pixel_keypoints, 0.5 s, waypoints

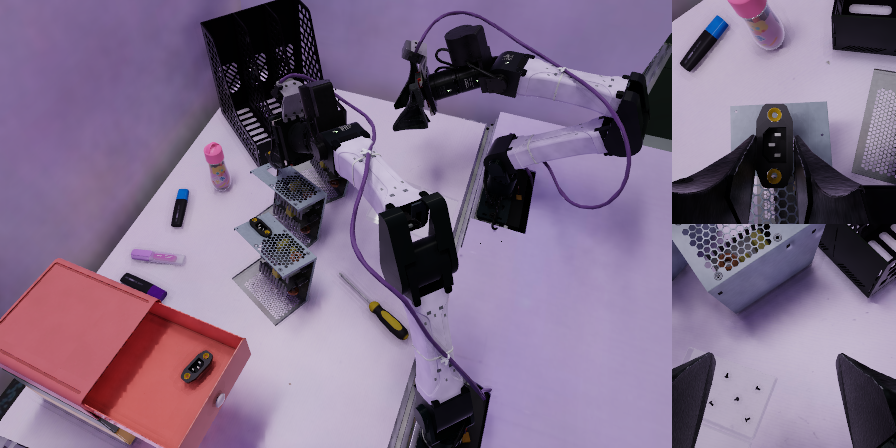R 137 -247 1133, -91 21 35, 11 -70 70, 82. L -121 -145 1047, -66 -14 74, 72 -38 58, 24. Camera 942, 0 -60 -80

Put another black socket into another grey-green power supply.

R614312500560355500561317500 L478399503446391498432399501
